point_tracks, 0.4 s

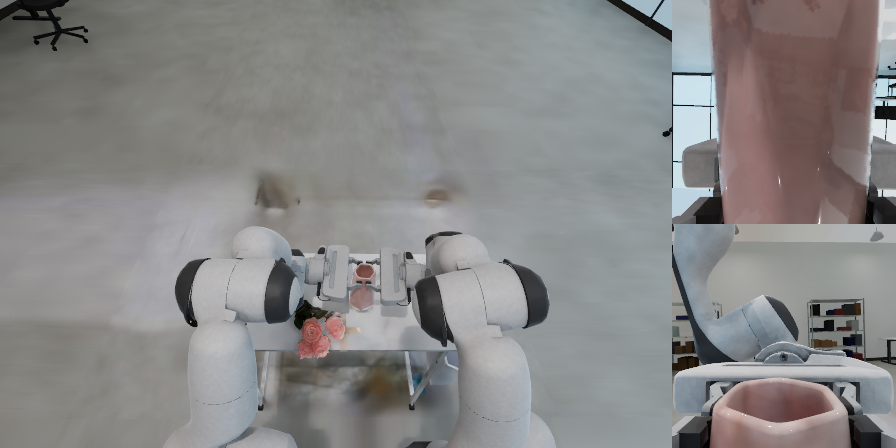R 106 160 1063, -100 -6 5, 7 -74 67, 65. L 74 159 1066, 100 5 -7, 8 -74 67, 65. Camera 1134, 2 -64 -77
0: (407.0, 276.5, 1.057)
1: (369.0, 285.6, 1.034)
2: (369.2, 263.1, 1.091)
10: (321.7, 271.5, 1.074)
11: (359.5, 262.8, 1.095)
12: (358.5, 285.2, 1.037)

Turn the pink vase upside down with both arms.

0: (405.2, 280.8, 1.082)
1: (368.0, 287.9, 1.062)
2: (368.4, 268.0, 1.110)
10: (322.4, 273.7, 1.095)
11: (359.3, 267.0, 1.115)
12: (358.4, 286.9, 1.066)
